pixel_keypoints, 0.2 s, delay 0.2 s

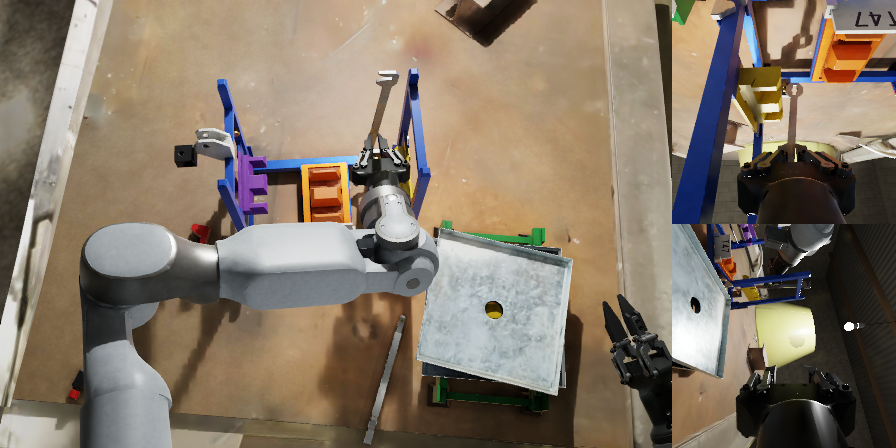R 404 119 926, -33 -89 30, 10 -35 -93, 41. L 65 -146 1081, -6 -65 76, -100 6 -2, 13. Camera 1149, 0 -32 -95

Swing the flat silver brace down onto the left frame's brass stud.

R816741500765629502788613498 L542440500529379501540378501
